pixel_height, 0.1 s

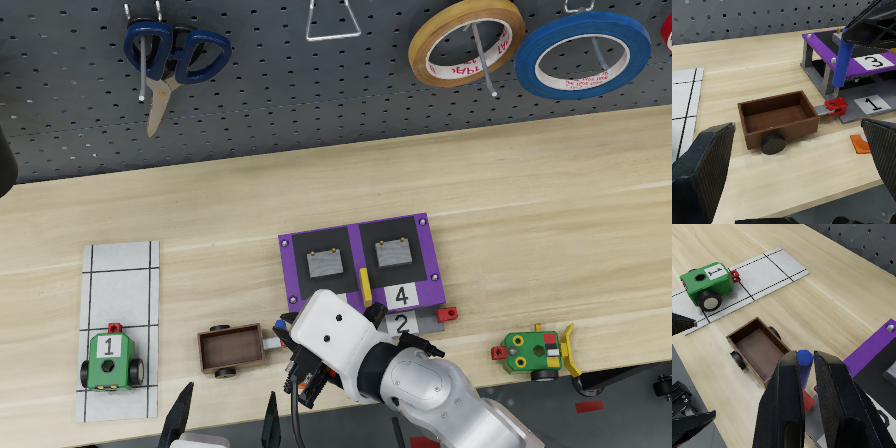R -47 695 152, -76 48 43, 50 2 86, 9. L -102 725 90, 11 28 95, 99 -1 -11, 75. Camera 787, 0 94 35, 100 0 0

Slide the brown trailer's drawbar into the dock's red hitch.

R284327090501499501491 L226412057507503501499
